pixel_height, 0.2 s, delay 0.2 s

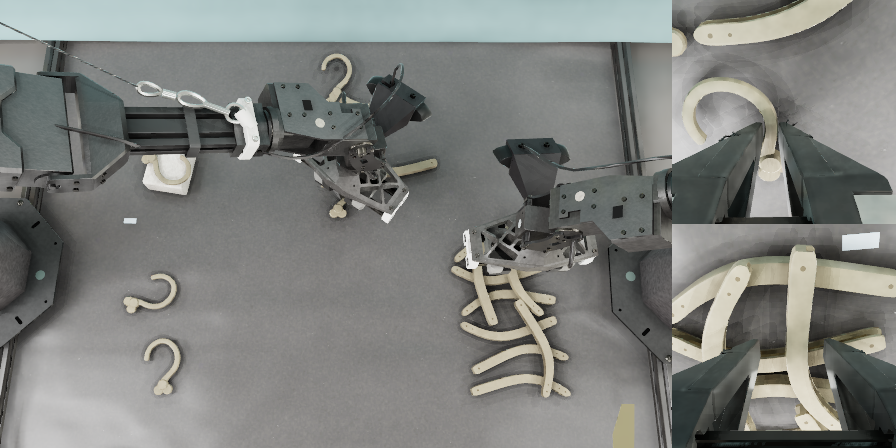R 232 790 178, -2 100 -2, 100 2 4, 33. L 14 798 277, -2 100 0, 81 1 -59, 7. Camera 818, 0 96 28, 100 0 0

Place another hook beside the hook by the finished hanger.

R512264026500499499501 L349194023501501498493
